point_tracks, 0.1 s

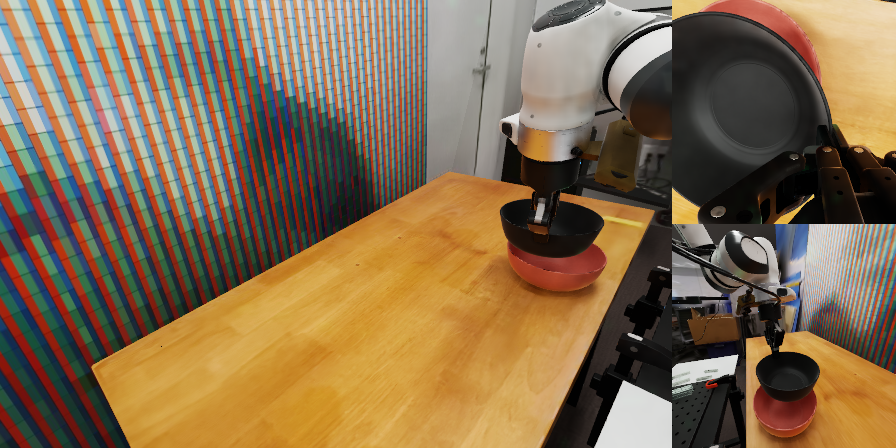R 351 18 617, 25 77 59, -54 61 -58, 5. Camera 454, -8 -89 -44
0: (548.5, 175.1, 0.546)
1: (542.8, 230.2, 0.624)
2: (539.8, 239.4, 0.610)

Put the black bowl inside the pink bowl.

0: (571.9, 169.9, 0.542)
1: (559.9, 226.5, 0.621)
2: (558.0, 233.8, 0.609)
